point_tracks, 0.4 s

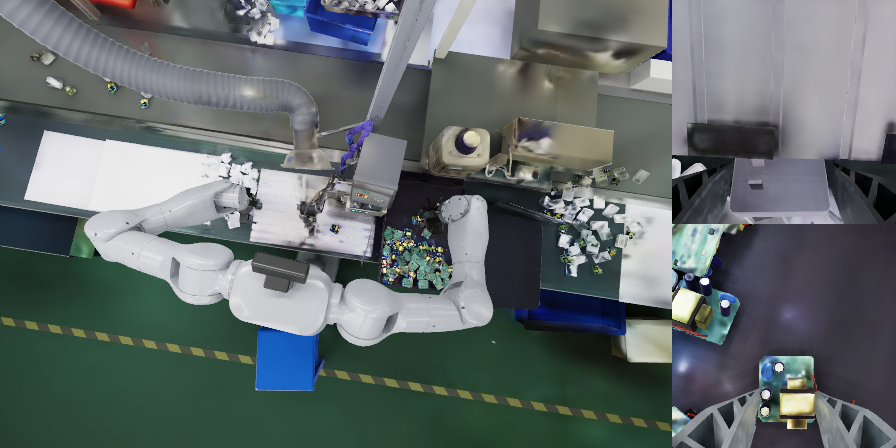R 336 -18 1077, -31 12 94, -6 -99 11, 29. L -359 -63 1128, 0 11 99, -8 99 -11, 53. Camera 1142, 0 -10 -100
0: (439.6, 215.1, 0.964)
1: (419.9, 225.6, 1.075)
2: (418.8, 213.6, 1.080)
10: (241.1, 204.0, 1.008)
11: (250.0, 217.7, 1.124)
12: (252.0, 200.7, 1.132)

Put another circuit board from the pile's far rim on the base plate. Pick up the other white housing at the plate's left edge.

0: (441.8, 216.0, 0.915)
1: (420.3, 224.3, 1.026)
2: (419.8, 215.2, 1.029)
10: (234.0, 201.0, 0.950)
11: (246.6, 213.8, 1.066)
12: (247.9, 199.2, 1.072)
